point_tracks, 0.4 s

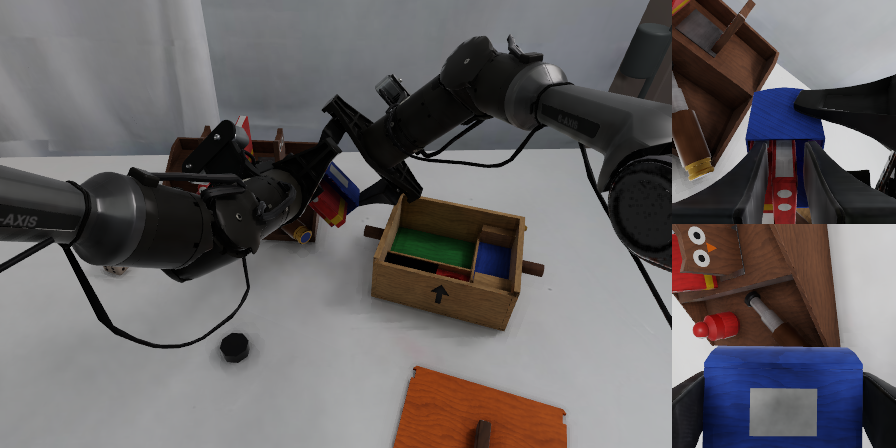R 3 -65 615, -65 37 66, 68 67 30, 81. L -43 -52 561, 27 -27 93, 72 -58 -38, 21. Camera 485, -1 -74 -67
0: (405.4, 129.8, 0.535)
1: (311.8, 148.4, 0.599)
2: (363.0, 200.9, 0.630)
10: (259.9, 203.8, 0.450)
11: (312.8, 170.8, 0.554)
12: (289.4, 191.5, 0.569)

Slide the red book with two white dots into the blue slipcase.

0: (405.4, 129.8, 0.536)
1: (322.7, 159.6, 0.606)
2: (353.0, 190.6, 0.624)
10: (259.8, 205.5, 0.449)
11: (312.2, 171.9, 0.552)
12: (288.9, 192.2, 0.567)
